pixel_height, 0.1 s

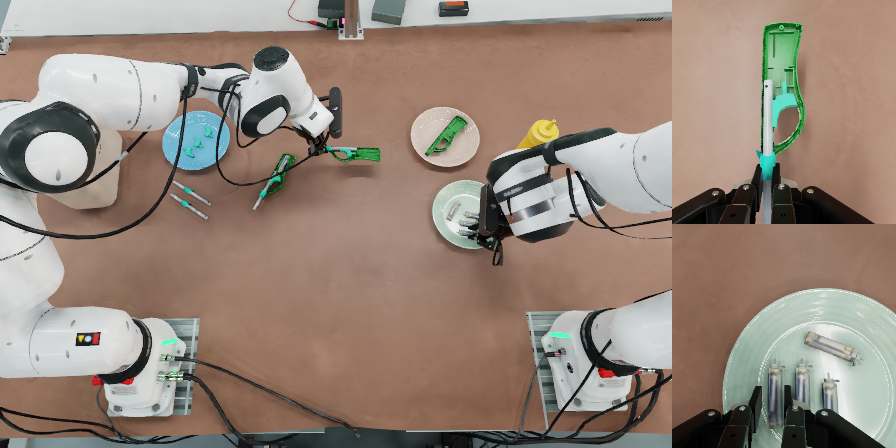R 343 1020 324, -37 93 6, 16 0 99, 24. L -56 964 550, 24 97 0, 0 0 -100, 12. Camera 1050, -2 95 32, 100 2 0

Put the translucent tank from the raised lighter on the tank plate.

R470230031500501501505 L323148086500500500488
